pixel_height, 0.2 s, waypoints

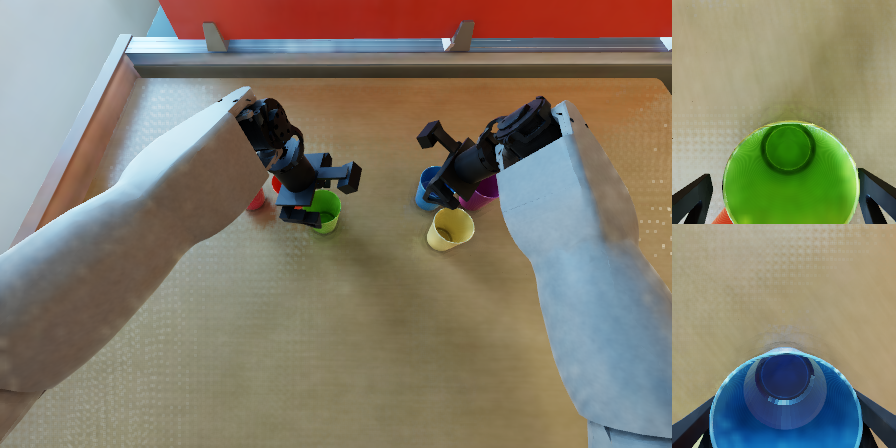R 204 477 293, -27 94 21, 60 0 80, 75. L -35 467 243, 34 94 -6, -21 1 -98, 88. Base. Camera 549, -1 92 39, 100 1 0

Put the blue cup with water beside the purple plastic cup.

R437185071500500500489 L321205081500500500501 B500500500
